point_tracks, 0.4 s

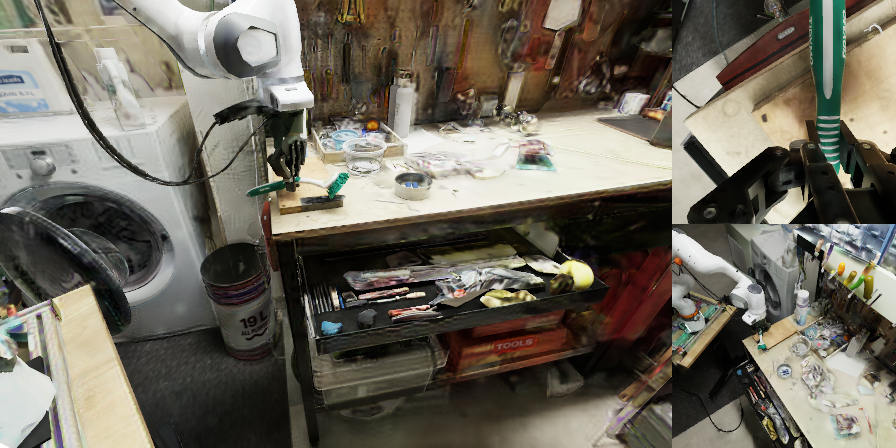R -96 -88 695, 3 85 53, 34 -51 79, 18. Camera 356, -2 -84 -55
0: (286.3, 129.1, 0.631)
1: (288.6, 187.5, 0.680)
2: (296.5, 180.4, 0.710)

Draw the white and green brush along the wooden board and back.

0: (285.4, 120.6, 0.666)
1: (288.7, 174.9, 0.724)
2: (292.5, 171.5, 0.739)
